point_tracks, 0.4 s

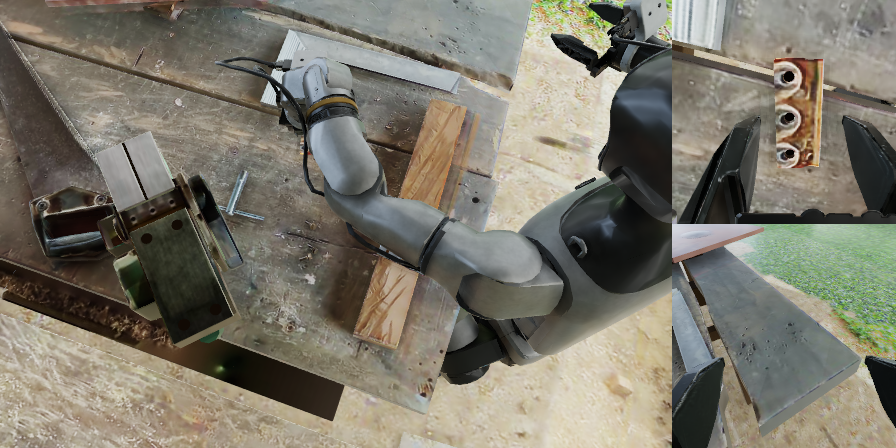R 354 -294 836, -63 -57 52, 75 -61 24, 82. L -41 -155 909, 1 10 99, 100 6 -2, 46. Camera 828, 0 -34 -94
0: (653.0, 58.1, 0.774)
1: (554.6, 41.9, 0.824)
2: (599.8, 5.5, 0.849)
10: (305.3, 103.2, 0.790)
11: (331.1, 128.1, 0.908)
12: (289.5, 125.5, 0.909)

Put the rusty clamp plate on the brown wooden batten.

10: (305.6, 108.2, 0.799)
11: (331.4, 131.6, 0.917)
12: (290.8, 129.6, 0.919)
